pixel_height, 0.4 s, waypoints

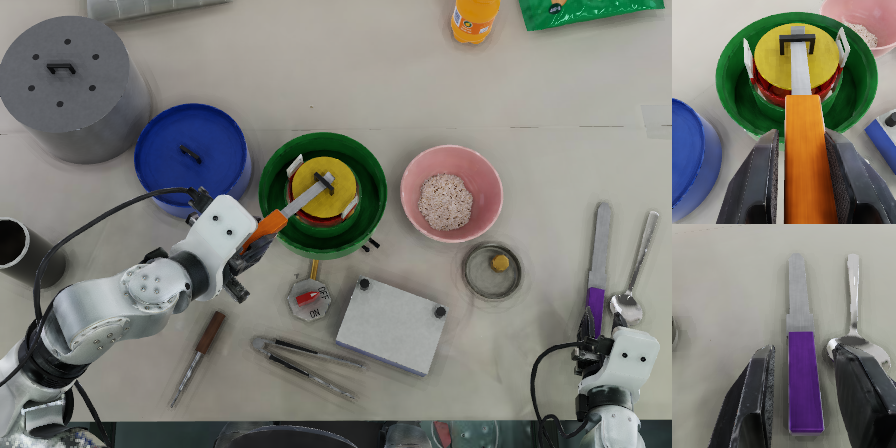R 333 880 144, 18 37 91, 98 0 -20, 30. L -83 761 222, 57 59 57, 70 2 -71, 20. Camera 923, 0 96 29, 100 0 0

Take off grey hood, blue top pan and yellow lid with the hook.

R602319043500500500499 L241231186510495490480
